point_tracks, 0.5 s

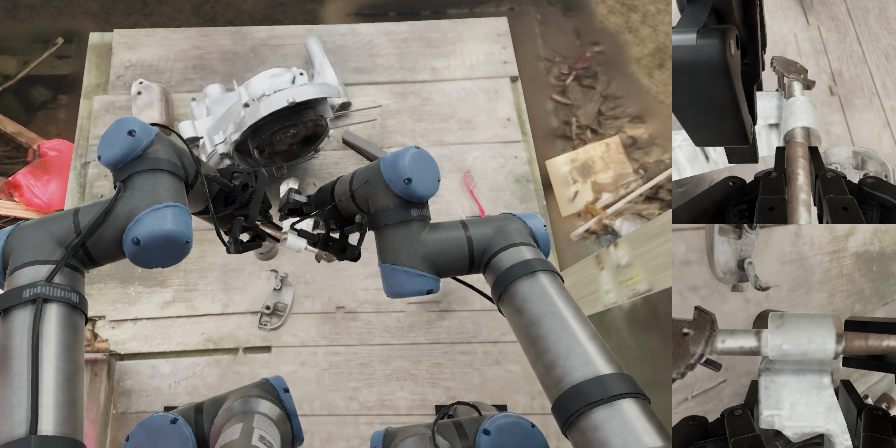R -70 -6 857, -56 20 80, -81 -33 -48, 54. L -111 16 828, 51 38 77, -18 92 -34, 17. Camera 979, 0 -35 -94
0: (334.4, 205.5, 0.761)
1: (314.4, 227.6, 0.875)
2: (279.8, 213.8, 0.839)
10: (225.7, 205.1, 0.735)
11: (270.4, 243.2, 0.822)
12: (275.1, 223.6, 0.834)

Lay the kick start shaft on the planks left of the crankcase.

0: (335.6, 205.0, 0.758)
1: (317.6, 228.2, 0.874)
2: (278.1, 212.4, 0.834)
10: (225.6, 205.3, 0.735)
11: (271.4, 238.8, 0.825)
12: (274.0, 228.1, 0.831)
